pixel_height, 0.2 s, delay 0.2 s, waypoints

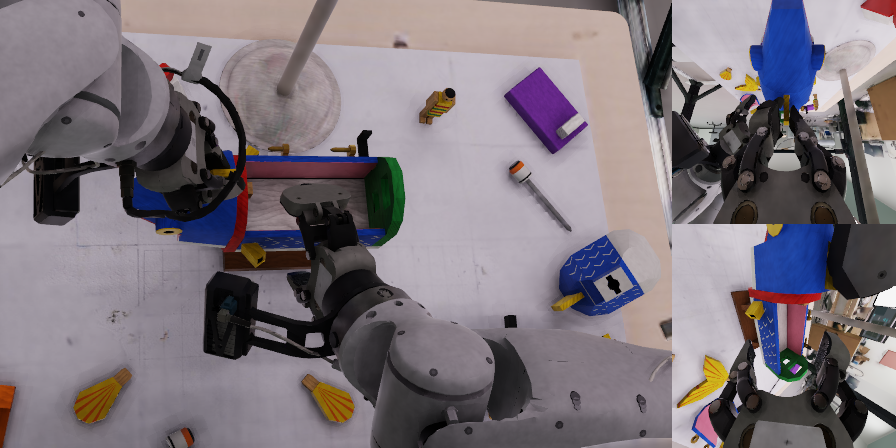R 161 704 203, -25 69 68, -9 -71 70, 90. L 74 669 239, 49 87 5, -9 0 100, 7. Camera 852, 26 92 28, 96 -27 0

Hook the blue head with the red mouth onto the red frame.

R300232148500499499501 L214178176500500499493
